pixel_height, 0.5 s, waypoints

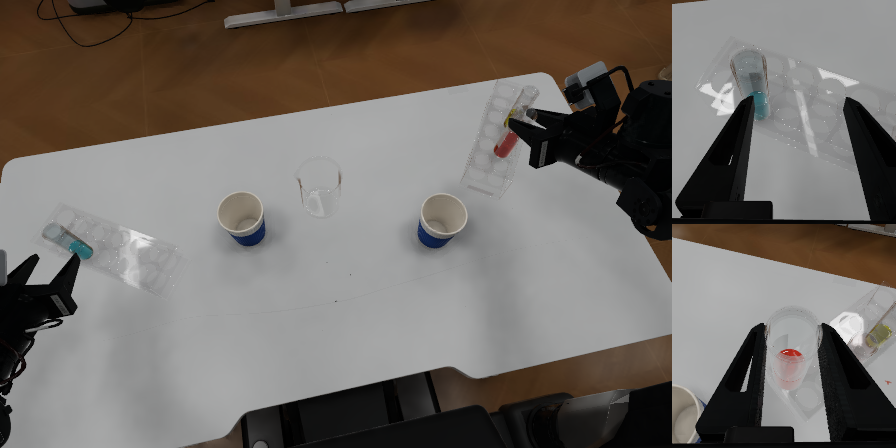R 281 482 399, -44 42 79, 87 0 49, 29. L -402 548 197, -3 42 91, 100 1 3, 52. Camera 702, 0 90 43, 100 0 0

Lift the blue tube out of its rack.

R533124202500509500471 L044262136499488499501
